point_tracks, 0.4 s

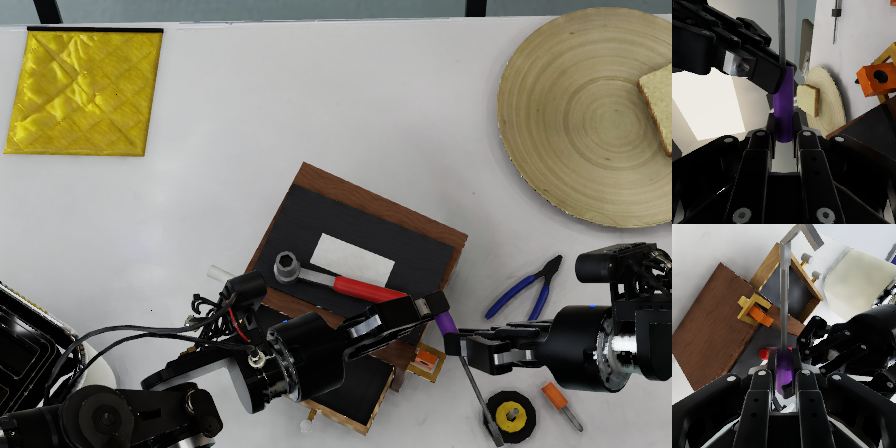R 122 114 982, -74 4 67, -67 11 -74, 16. L 94 82 996, 89 -31 34, -24 32 92, 16. Camera 1175, 0 -33 -94
0: (572.4, 347.2, 0.901)
1: (472.2, 338.2, 0.995)
2: (451.0, 345.3, 0.969)
10: (323.0, 349.9, 0.955)
11: (426.3, 311.6, 1.012)
12: (438.1, 302.5, 0.979)

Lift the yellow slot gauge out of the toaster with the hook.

0: (572.8, 347.1, 0.901)
1: (477.3, 336.3, 1.002)
2: (445.2, 347.1, 0.961)
10: (323.0, 349.9, 0.955)
11: (428.9, 309.7, 1.005)
12: (435.5, 304.6, 0.987)
